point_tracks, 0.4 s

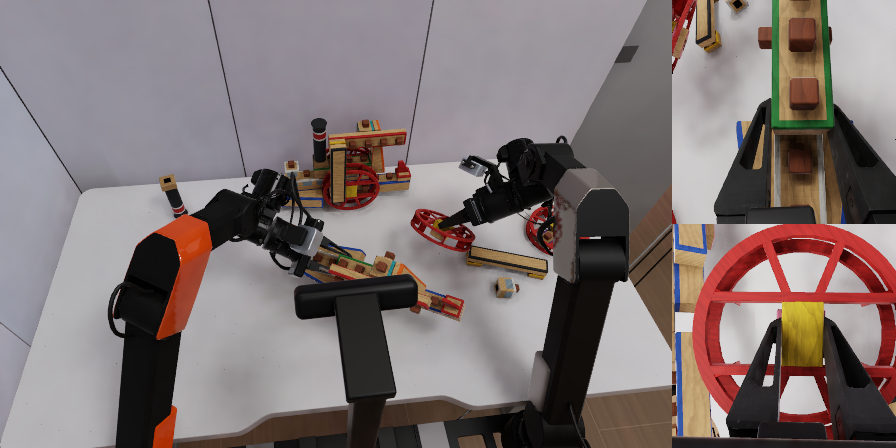R 217 1 918, -75 36 56, 56 -10 82, 24. L 12 74 837, 88 42 24, -37 90 -22, 31. Camera 830, 0 -62 -78
0: (503.4, 201.0, 0.851)
1: (441.7, 225.6, 0.900)
2: (449.9, 223.4, 0.936)
10: (282.6, 237.9, 0.808)
11: (337.4, 278.5, 0.831)
12: (347.9, 252.2, 0.842)

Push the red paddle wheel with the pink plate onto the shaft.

0: (470.8, 211.1, 0.837)
1: (411.0, 241.7, 0.854)
2: (413.5, 244.0, 0.872)
10: (289.0, 238.6, 0.823)
11: (345.6, 271.5, 0.847)
12: (350.0, 261.6, 0.851)
